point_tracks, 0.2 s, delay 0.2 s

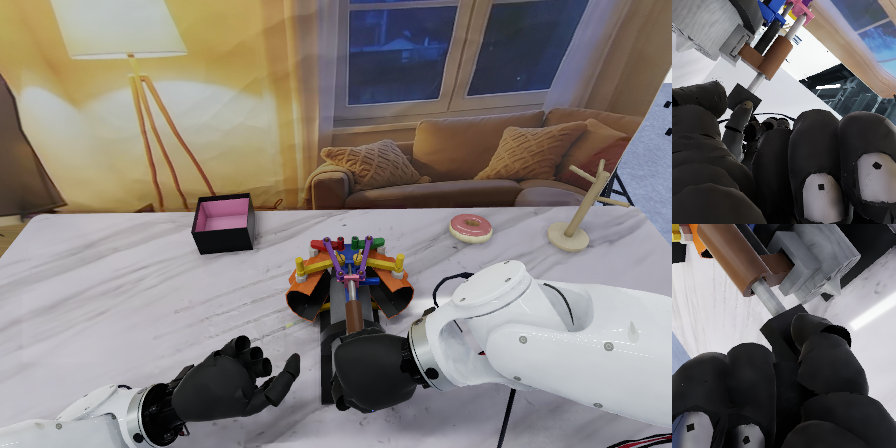R 31 200 545, -3 27 96, 100 0 3, 10, tips -49 -119 188, -39 -136 194, -50 -116 104, -25 -109 113, -14 -106 108. L -76 198 539, 82 -3 58, 42 -66 -63, 47, tips -30 109 212, -16 158 215, -23 116 122, -2 109 119, 11 106 111. Camera 703, -2 -71 -70
0: (367.6, 376.8, 0.429)
1: (347.6, 368.0, 0.544)
2: (369.2, 367.7, 0.545)
3: (-0.049, -0.119, 0.188)
4: (-0.039, -0.136, 0.194)
5: (-0.050, -0.116, 0.104)
6: (-0.025, -0.109, 0.113)
7: (-0.014, -0.106, 0.108)
10: (190.8, 391.3, 0.470)
11: (289.1, 356.8, 0.518)
12: (272.9, 377.6, 0.560)
13: (-0.030, 0.109, 0.212)
14: (-0.016, 0.158, 0.215)
15: (-0.023, 0.116, 0.122)
16: (-0.002, 0.109, 0.119)
17: (0.011, 0.106, 0.111)

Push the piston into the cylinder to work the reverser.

0: (368.5, 384.3, 0.423)
1: (351.8, 373.3, 0.539)
2: (366.3, 373.2, 0.539)
4: (-0.039, -0.137, 0.194)
10: (190.7, 391.2, 0.470)
11: (289.2, 356.4, 0.518)
12: (272.6, 377.8, 0.561)
13: (-0.029, 0.109, 0.212)
14: (-0.015, 0.158, 0.214)
